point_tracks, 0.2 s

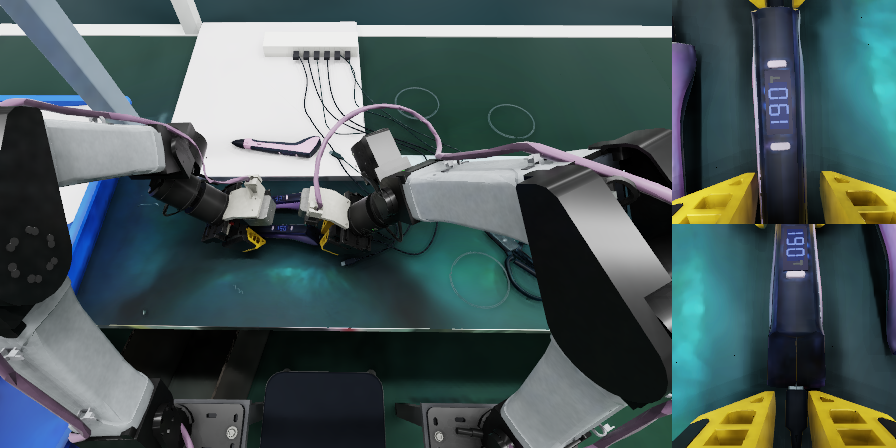R -16 23 597, -63 33 71, 7 -88 47, 17. L -137 14 602, 63 42 65, -11 88 -46, 32. Camera 563, 0 -45 -89
0: (373.9, 213.3, 0.512)
1: (326.2, 246.0, 0.589)
2: (327.9, 227.6, 0.606)
10: (201.9, 201.1, 0.524)
11: (257.9, 244.7, 0.590)
12: (263.9, 219.3, 0.614)

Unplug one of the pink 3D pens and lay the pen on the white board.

0: (374.0, 213.5, 0.512)
1: (326.7, 241.5, 0.593)
2: (327.7, 231.6, 0.602)
10: (201.9, 201.1, 0.524)
11: (259.8, 236.6, 0.597)
12: (262.1, 226.9, 0.606)
